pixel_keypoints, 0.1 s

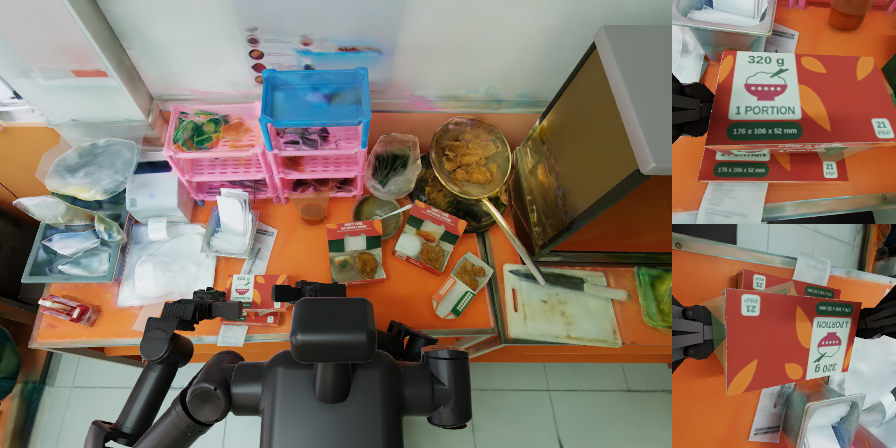R -136 222 1218, -54 18 82, 0 -98 22, 0. L -346 223 1210, 20 -2 98, -1 100 2, 0. Camera 1300, 0 -42 -91

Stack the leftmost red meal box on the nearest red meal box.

R471611495452617495452607495 L365627496386619496386609496
